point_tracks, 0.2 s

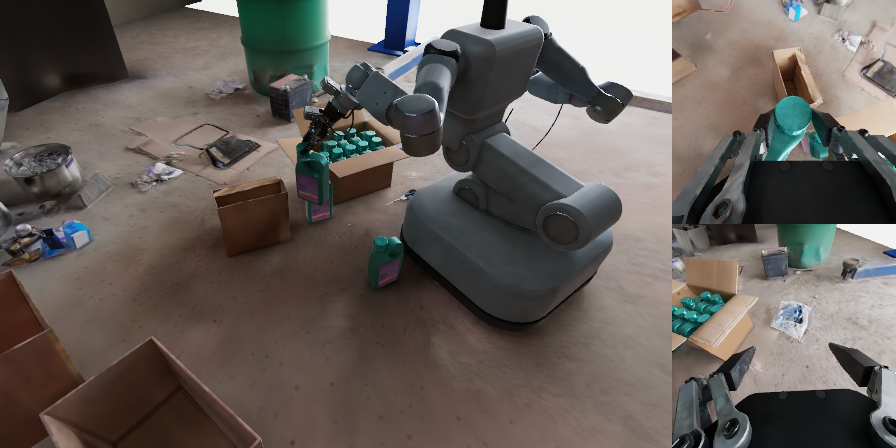R 567 -573 1710, -62 9 78, 64 -51 57, 101. L -111 -255 1242, -64 58 51, -12 -72 68, 47. Camera 1105, 0 -73 -68
0: (482.5, 90.7, 1.616)
1: (452.4, 104.6, 1.675)
2: (464.3, 96.1, 1.744)
10: (325.0, 122.6, 1.181)
11: (302.3, 142.5, 1.265)
12: (303.5, 154.3, 1.219)

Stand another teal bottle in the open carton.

10: (317.3, 107.9, 1.195)
11: (296.0, 130.0, 1.272)
12: (295.3, 133.9, 1.256)
